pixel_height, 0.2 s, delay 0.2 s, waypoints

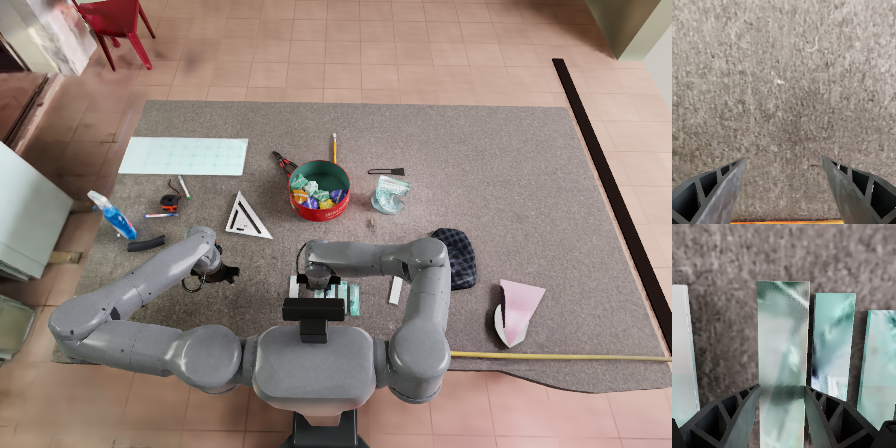R -47 1257 475, 0 100 0, 100 0 -2, 26. L -351 1166 458, 0 100 0, 100 0 -1, 50. Camera 1303, 1 86 50, 100 -1 0

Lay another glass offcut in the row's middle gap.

R318294022500500500489 L222284137500501499499
